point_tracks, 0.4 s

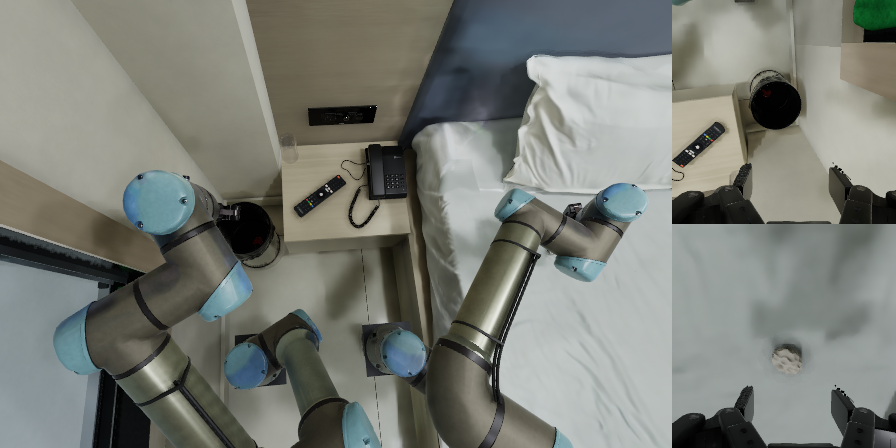R 631 39 931, 30 25 92, -8 -95 29, 66. L -261 -25 708, -18 0 98, -98 -7 -18, 65. Camera 1568, 3 -29 -96
0: (586.4, 227.8, 0.821)
1: (574.7, 254.1, 0.919)
2: (565.9, 223.3, 0.943)
10: (195.9, 209.3, 0.590)
11: (186.4, 210.3, 0.700)
12: (230.2, 213.4, 0.716)

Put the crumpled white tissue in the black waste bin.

0: (584.0, 230.5, 0.846)
1: (570.0, 256.3, 0.945)
2: (561.6, 226.4, 0.970)
10: (196.1, 209.4, 0.590)
11: (186.4, 210.3, 0.700)
12: (230.3, 213.5, 0.716)
